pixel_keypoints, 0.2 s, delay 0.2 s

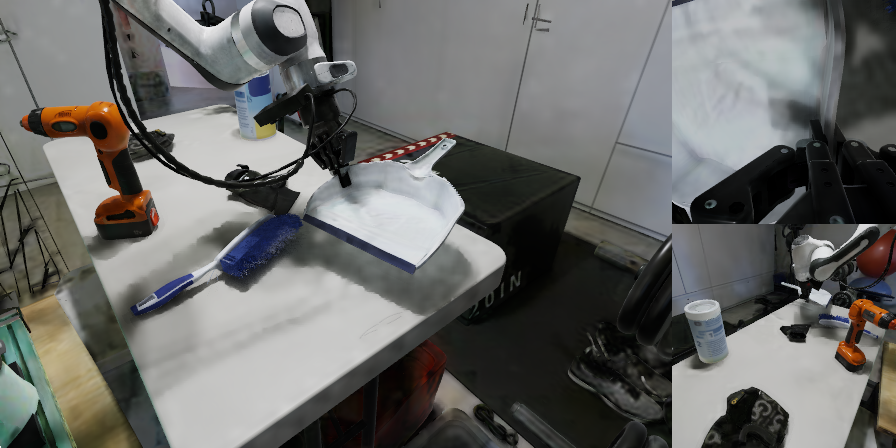R 14 -82 762, 34 92 20, -60 4 80, 8. Camera 450, -2 -83 -55

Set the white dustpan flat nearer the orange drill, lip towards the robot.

R481341504506431508499433500
